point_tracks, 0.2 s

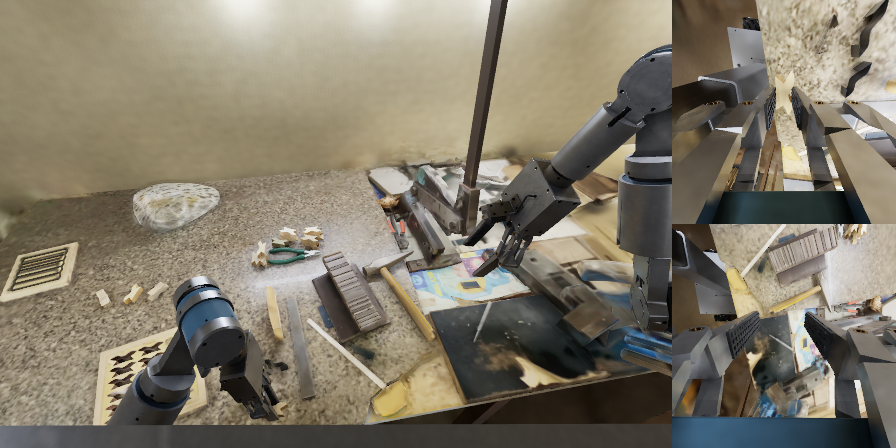R 266 64 612, -19 59 79, -1 -80 60, 59. L -128 371 643, 15 77 62, -12 -61 78, 20. Base. Camera 806, 0 -71 -71
0: (514.3, 219.6, 0.518)
1: (480.9, 275.9, 0.588)
2: (469.9, 240.1, 0.636)
10: (253.6, 380.8, 0.568)
11: (272.6, 398.1, 0.659)
12: (271.8, 419.3, 0.627)
base: (0.000, 0.000, 0.000)

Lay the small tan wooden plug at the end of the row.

0: (514.2, 219.5, 0.518)
1: (480.9, 276.0, 0.588)
2: (469.7, 240.0, 0.636)
10: (253.7, 380.4, 0.567)
11: (272.5, 402.9, 0.650)
12: (272.1, 413.5, 0.634)
